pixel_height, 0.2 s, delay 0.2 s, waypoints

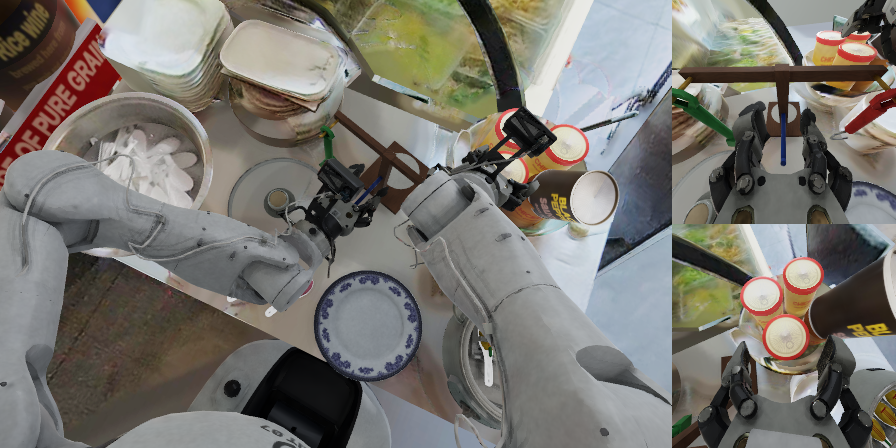R 296 673 285, 62 58 53, 65 0 -76, 97. L 64 716 278, 66 20 73, 74 0 -67, 45. Camera 891, 0 96 27, 100 0 0

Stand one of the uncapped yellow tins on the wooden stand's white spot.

R506170219500500500501 L378174170500499499501
